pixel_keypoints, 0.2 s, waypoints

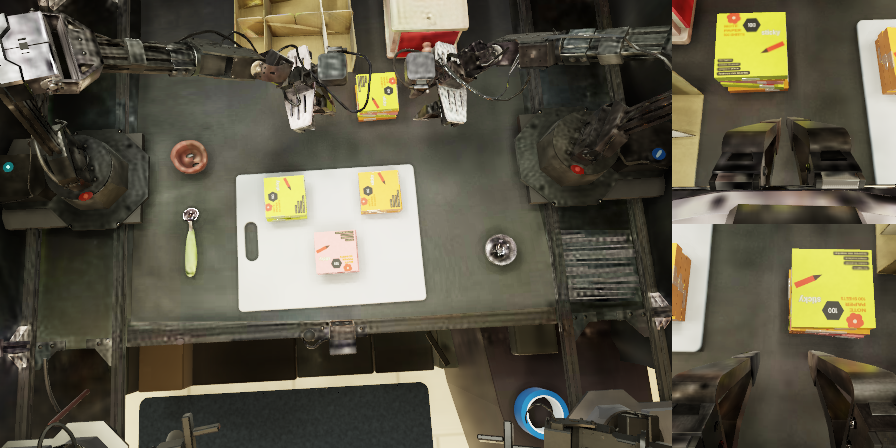R 156 -231 998, -52 21 83, -10 -98 19, 40. L -10 -230 999, 60 13 79, 5 98 -20, 4. Camera 1002, 0 -20 -98

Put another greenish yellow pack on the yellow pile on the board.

R626262515584325514581287514 L457275518497313517496301516
